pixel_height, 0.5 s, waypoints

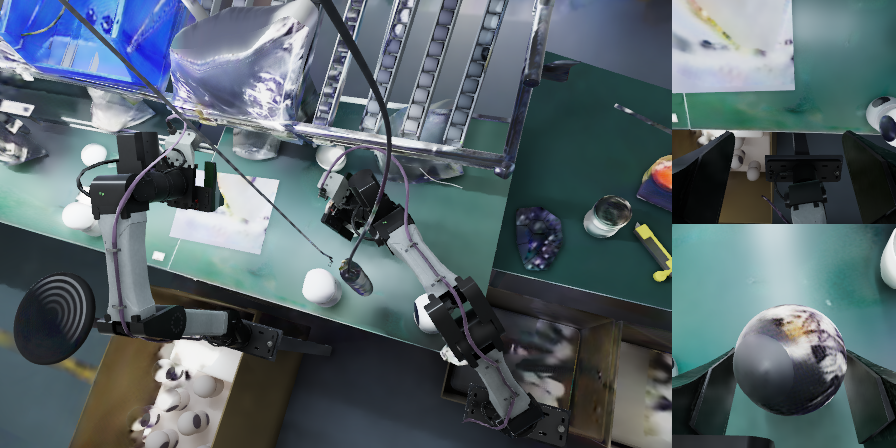R -229 1024 377, -76 53 37, 45 2 89, 81. L -496 821 363, 12 88 45, 97 1 -26, 87. Camera 1259, -22 92 31, 97 23 0

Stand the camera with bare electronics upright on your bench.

R317210242504478505459 L202196438
